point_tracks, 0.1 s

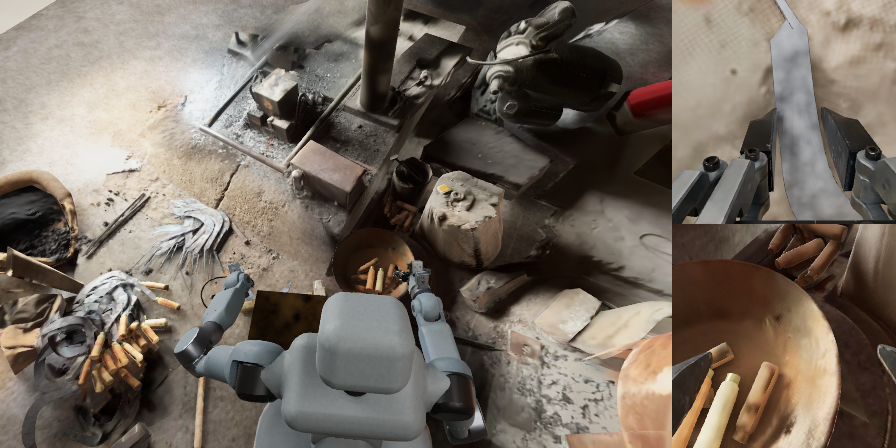R 297 164 1548, -4 -40 92, 100 -6 2, 101. L -410 286 1709, -13 20 97, 93 -32 19, 29. Camera 1639, 1 -50 -87
0: (414.9, 279.4, 1.438)
1: (393.5, 264.7, 1.547)
2: (422.9, 263.0, 1.549)
10: (242.9, 285.7, 1.593)
11: (251.0, 285.0, 1.714)
12: (240.4, 288.8, 1.704)

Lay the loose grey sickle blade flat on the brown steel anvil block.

10: (243.9, 285.0, 1.595)
11: (248.7, 285.6, 1.714)
12: (244.4, 287.1, 1.710)
